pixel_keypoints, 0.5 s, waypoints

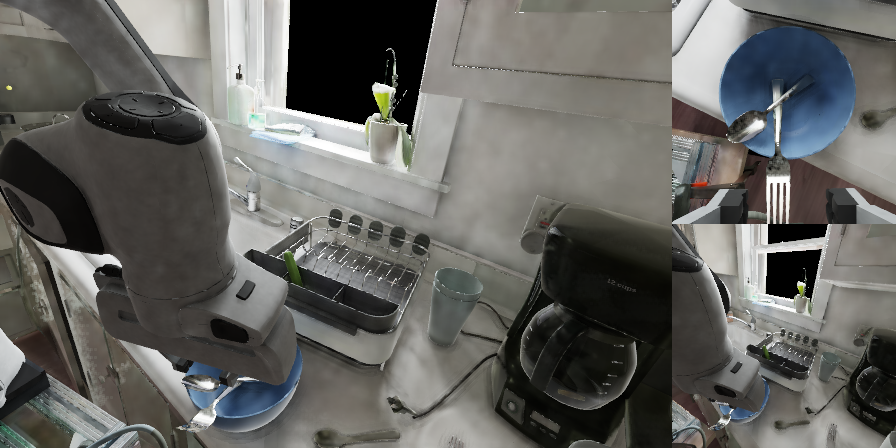R -146 161 367, -9 83 55, 97 20 -15, 43. Camera 483, 11 -90 -42

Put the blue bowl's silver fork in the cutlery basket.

R341602477339705485388724488
